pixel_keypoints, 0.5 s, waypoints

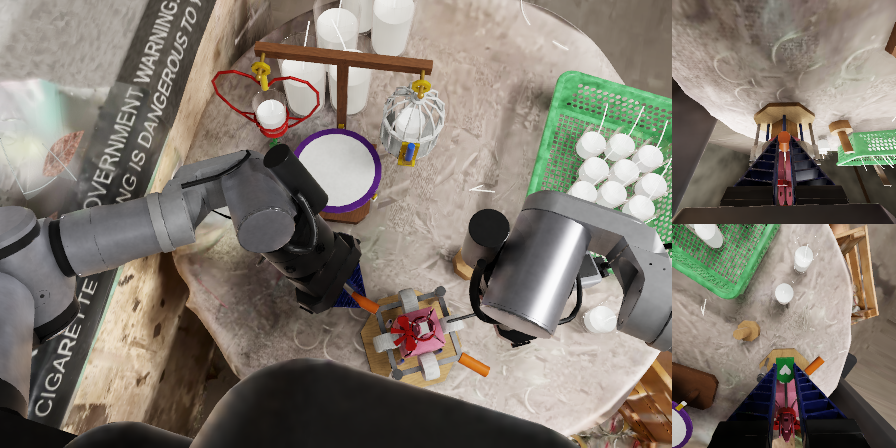R 224 117 747, 21 27 94, 25 92 -31, 25. L 33 116 826, 43 51 74, 50 -82 27, 16. Camera 914, 0 -32 -95

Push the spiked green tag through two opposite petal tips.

R657611497647610495655645500 L487559500525601498518621502
